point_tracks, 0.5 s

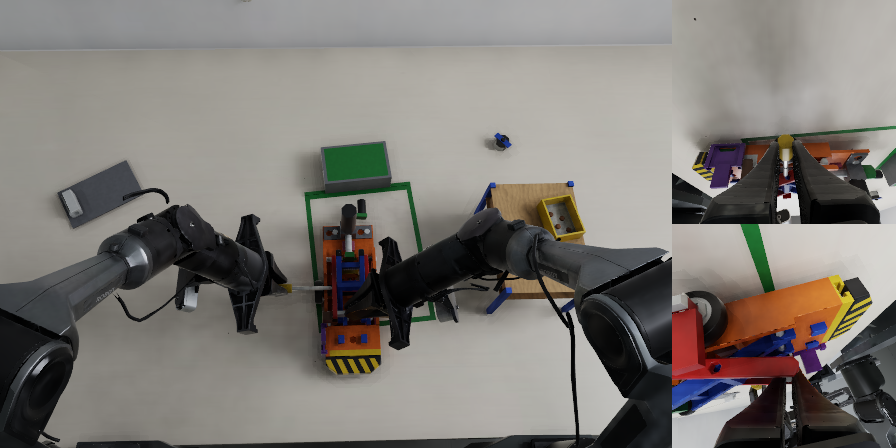R 28 122 803, -72 45 53, 2 77 -63, 6. L -87 90 826, 46 34 82, -3 -92 40, 12. Camera 850, 0 -41 -91
0: (423.4, 275.6, 0.740)
1: (355.3, 302.2, 0.811)
2: (356.1, 317.9, 0.795)
10: (225.3, 262.0, 0.728)
11: (276.7, 275.4, 0.832)
12: (276.3, 296.3, 0.819)

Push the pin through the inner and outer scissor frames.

0: (423.4, 275.5, 0.740)
1: (355.4, 303.8, 0.809)
2: (356.0, 316.0, 0.797)
10: (230.7, 261.0, 0.728)
11: (281.4, 278.2, 0.830)
12: (281.3, 291.3, 0.822)
